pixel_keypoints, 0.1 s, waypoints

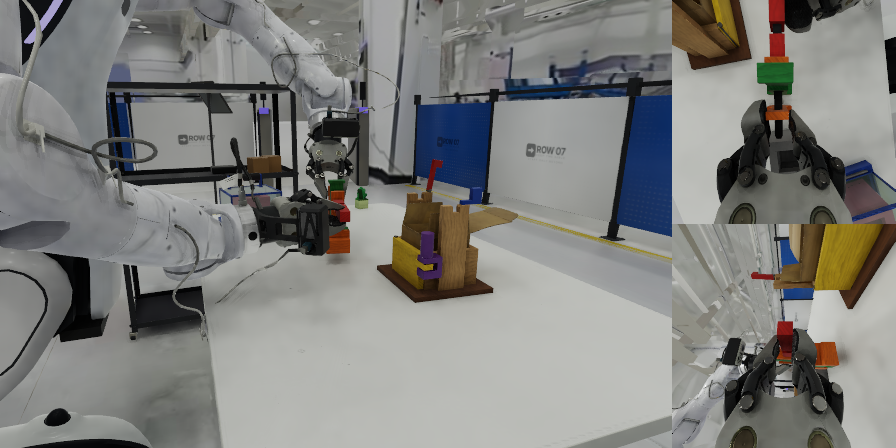R 3 -18 728, 87 -16 46, 2 95 30, 18. L -4 -54 859, 3 92 -39, -99 -2 -11, 23. Camera 267, 0 -97 -24

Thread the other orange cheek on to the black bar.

R435502505502475510502492502 L497383500493459501503459498
